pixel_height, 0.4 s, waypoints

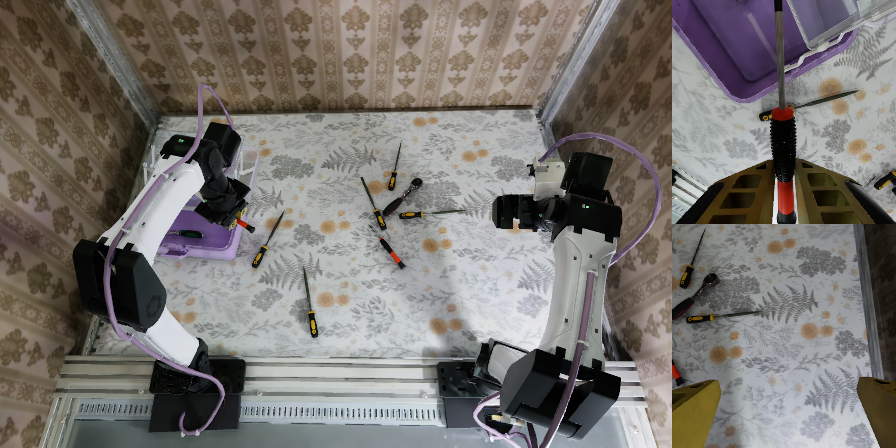R 341 728 424, 2 82 57, 100 -1 -2, 93. L -257 789 458, 3 100 6, 57 -7 82, 10. Camera 954, -4 87 49, 100 5 0

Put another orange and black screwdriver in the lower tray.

R528211226500500500501 L197184169505450497490
